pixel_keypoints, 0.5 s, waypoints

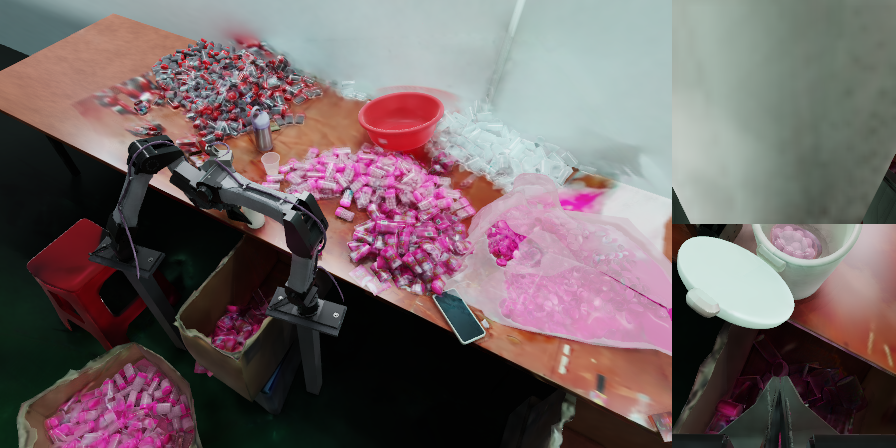R -304 -73 1232, 6 -23 97, 100 1 -6, 0. L -275 -32 1447, 83 45 -33, -56 65 -52, 63. Camera 1155, 0 -63 -78

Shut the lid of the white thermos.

R371475527383462524388463524 L394464501416493509424481494
